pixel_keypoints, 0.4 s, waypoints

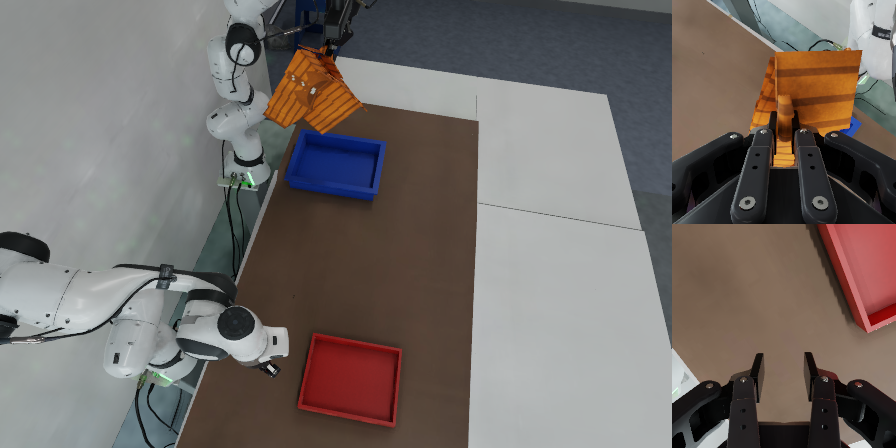R -199 380 1064, 0 54 84, 79 52 -33, 37. L -23 -503 1140, -40 70 59, -44 -71 55, 14. Camera 1270, 1 -54 -84

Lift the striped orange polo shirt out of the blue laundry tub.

R420692500419698501436720499 L509178500491239497494244504
